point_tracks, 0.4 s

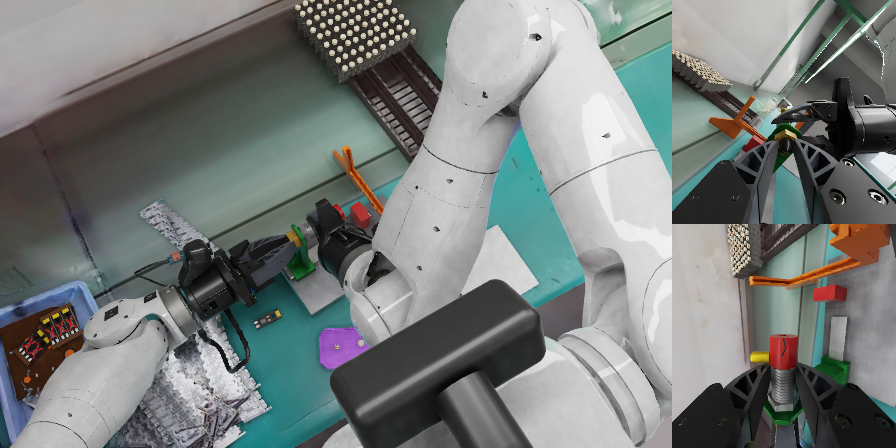R -33 4 981, -40 -37 84, 34 79 51, 24. L -69 29 970, 83 -52 19, 42 37 -83, 25. Camera 1071, 0 -36 -93
0: (348.2, 261.0, 0.881)
1: (308.0, 214.7, 0.970)
2: (318.9, 238.4, 0.992)
10: (215.6, 288.8, 0.947)
11: (293.7, 250.3, 0.951)
12: (282.5, 238.0, 0.989)

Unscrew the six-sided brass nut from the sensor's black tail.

0: (347.9, 261.5, 0.879)
1: (305.2, 209.6, 0.963)
2: (321.0, 244.0, 0.996)
10: (214.1, 289.6, 0.947)
11: (291.3, 250.0, 0.954)
12: (281.7, 239.4, 0.986)
